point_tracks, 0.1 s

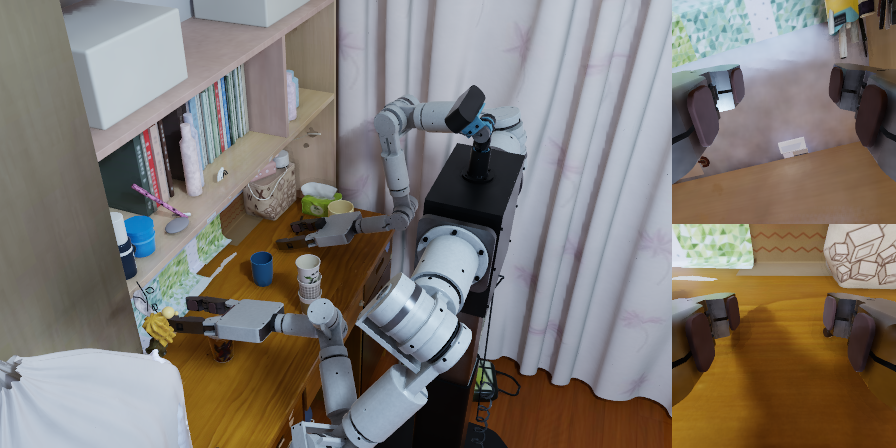R -176 42 2315, -86 11 51, 40 -49 78, 101. L -423 237 1720, -94 -5 34, -34 28 -90, 101. Base. Camera 1369, 0 -83 -56
0: (315.3, 232.2, 2.254)
1: (279.6, 244.2, 2.268)
2: (294.9, 227.4, 2.362)
10: (217.6, 316.7, 1.679)
11: (165.4, 321.8, 1.666)
12: (190.7, 303.5, 1.775)
base: (0.000, 0.000, 0.000)

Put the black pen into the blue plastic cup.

0: (319.5, 231.5, 2.257)
1: (284.0, 244.5, 2.266)
2: (297.5, 227.2, 2.362)
10: (217.6, 316.6, 1.680)
11: (165.5, 321.8, 1.666)
12: (190.7, 303.5, 1.775)
